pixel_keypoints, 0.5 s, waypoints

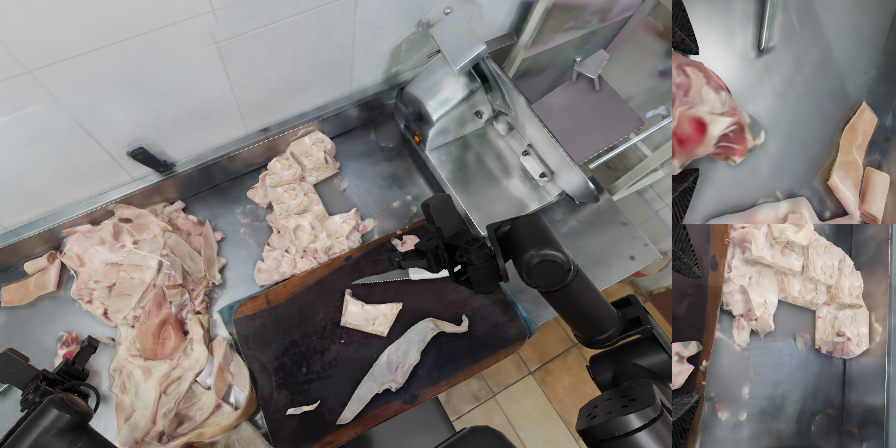R 145 21 887, -40 -21 90, 83 -50 25, 95. L -622 315 915, -49 -4 87, 59 -75 30, 95. Camera 964, 0 -38 -93

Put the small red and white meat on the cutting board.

R596534499543533499583495499 L229732500253671500215734499
